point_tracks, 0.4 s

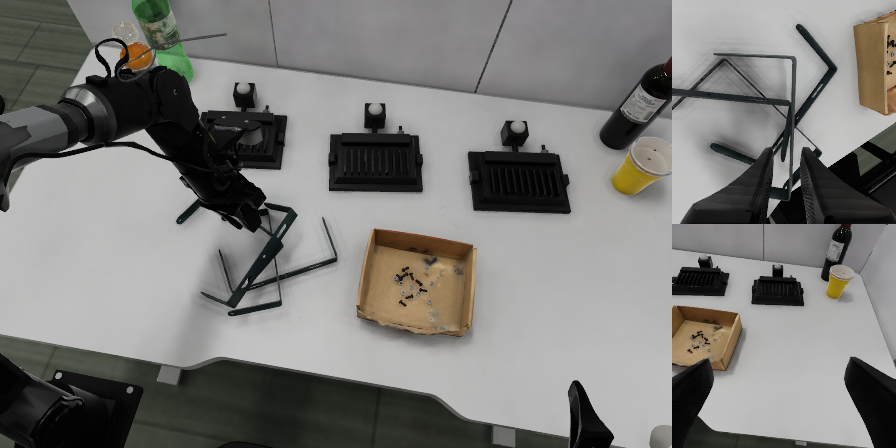R 286 168 443, 10 -55 83, 99 4 -9, 99. L -127 -6 664, 33 61 72, 79 24 -57, 20. Camera 705, 0 -45 -89
0: (708.3, 541.3, 0.343)
1: (571.5, 396.2, 0.449)
2: (704.1, 405.4, 0.438)
10: (200.6, 159.6, 0.578)
11: (256.0, 222.9, 0.652)
12: (237.0, 216.5, 0.675)

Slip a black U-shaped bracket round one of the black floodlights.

10: (214.3, 163.0, 0.597)
11: (266.0, 227.4, 0.666)
12: (247.8, 221.3, 0.690)
